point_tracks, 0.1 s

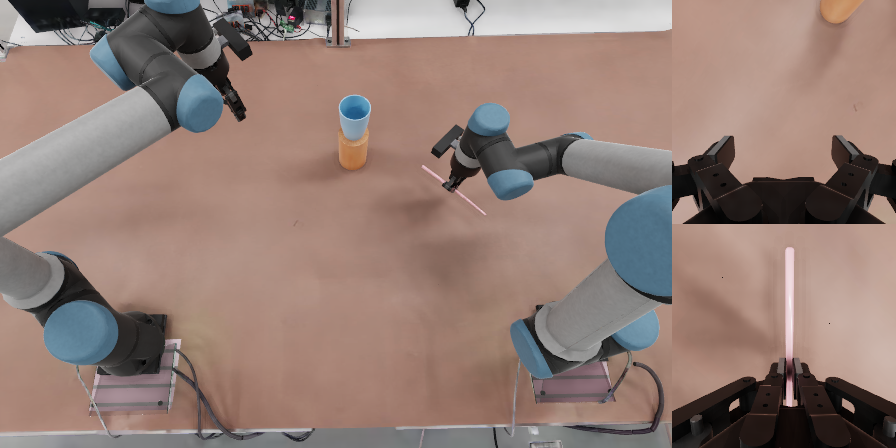R 319 -104 1086, 1 38 92, 69 -67 27, 6. L -236 -266 891, 8 33 94, 62 72 -31, 85. Camera 1033, -1 -38 -92
0: (466.5, 162.3, 0.976)
1: (450.8, 188.7, 1.083)
2: (456.6, 182.6, 1.090)
10: (209.2, 66.4, 0.778)
11: (242.7, 119.3, 0.875)
12: (217.4, 89.6, 0.907)

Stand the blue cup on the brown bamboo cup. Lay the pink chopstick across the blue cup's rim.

0: (466.6, 162.4, 0.975)
1: (451.5, 188.0, 1.084)
2: (456.0, 183.3, 1.089)
10: (204.9, 69.1, 0.780)
11: (239.0, 121.6, 0.876)
12: (213.4, 92.2, 0.909)
